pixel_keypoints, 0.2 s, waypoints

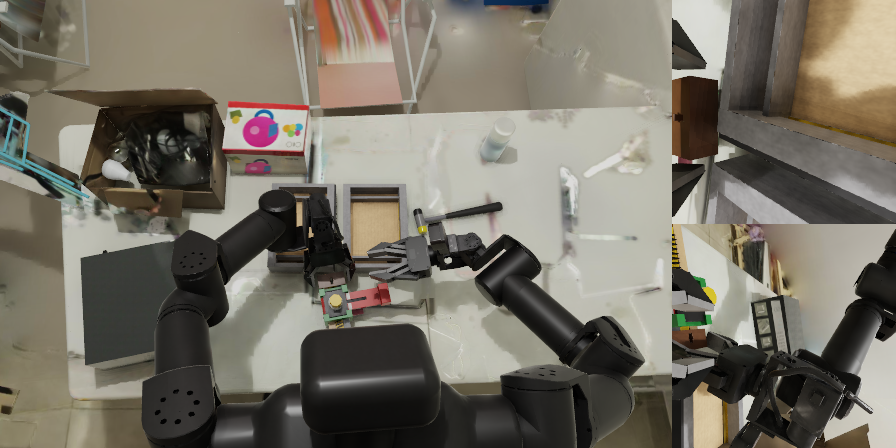R 85 88 1174, -97 16 19, -7 -90 42, 42. L -12 133 1274, 11 75 65, 98 -18 3, 78. Camera 1308, -1 -33 -94

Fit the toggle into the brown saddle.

R603554496552588504548552499 L489522494516571495473583494
